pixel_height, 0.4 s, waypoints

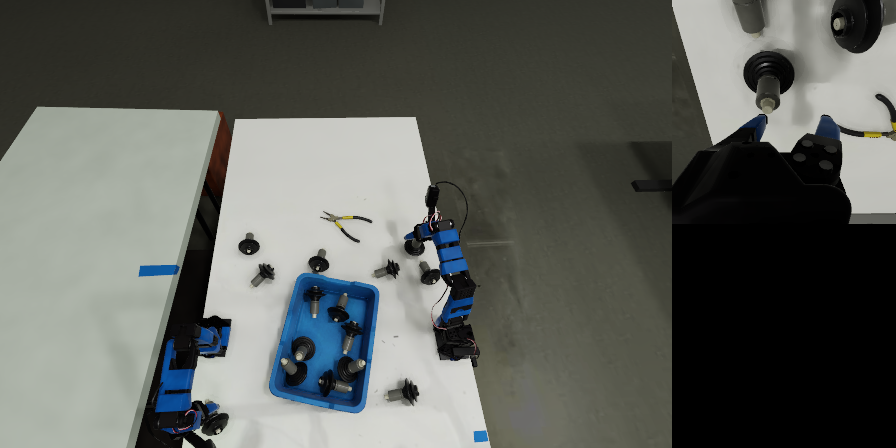R 254 836 446, -8 95 31, -99 -3 -14, 45. L -285 872 -6, 1 100 0, -79 0 -61, 46. Camera 954, 2 86 50, 100 -2 0

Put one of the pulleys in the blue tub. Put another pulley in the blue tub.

R422238101501496496501 L202416073505501500501
